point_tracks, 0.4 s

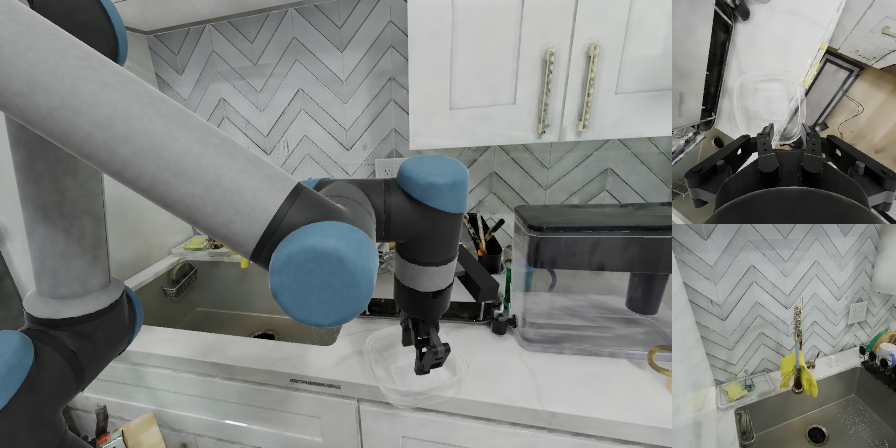R 122 195 507, 6 85 52, 20 50 -84, 44. Camera 464, -9 -94 -32
0: (421.7, 292.5, 0.445)
1: (407.6, 334.5, 0.534)
2: (424.4, 369.0, 0.480)

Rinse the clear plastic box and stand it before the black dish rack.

0: (430.8, 314.8, 0.417)
1: (415.1, 354.2, 0.507)
2: (430.8, 393.9, 0.453)
